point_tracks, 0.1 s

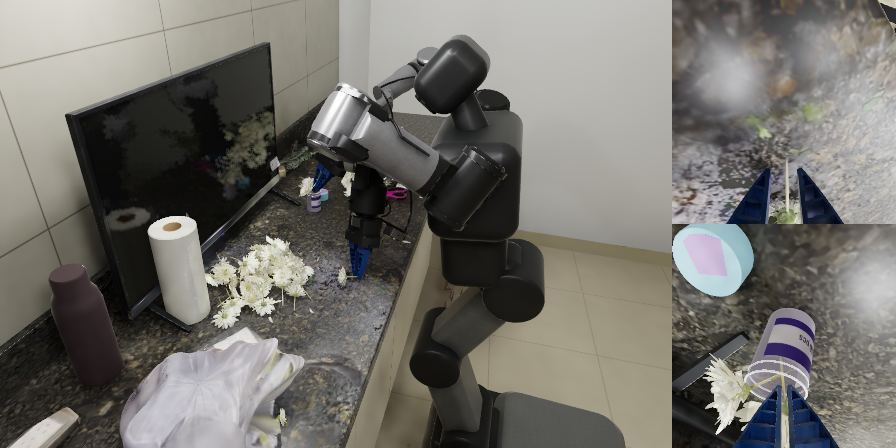R -63 -109 1475, -49 81 33, 59 58 -57, 4. L 53 122 1186, -10 98 17, 43 20 -88, 18. Camera 720, 0 -87 -50
0: (334.4, 155.4, 1.435)
1: (313.5, 186.6, 1.482)
2: (317.8, 190.8, 1.468)
10: (362.6, 225.9, 1.165)
11: (360.9, 275.3, 1.169)
12: (353.8, 270.9, 1.202)

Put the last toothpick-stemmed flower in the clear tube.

0: (336.5, 150.6, 1.430)
1: (315.2, 181.9, 1.476)
2: (319.8, 186.2, 1.462)
10: (362.9, 227.6, 1.165)
11: (361.0, 276.9, 1.170)
12: (354.3, 272.7, 1.202)
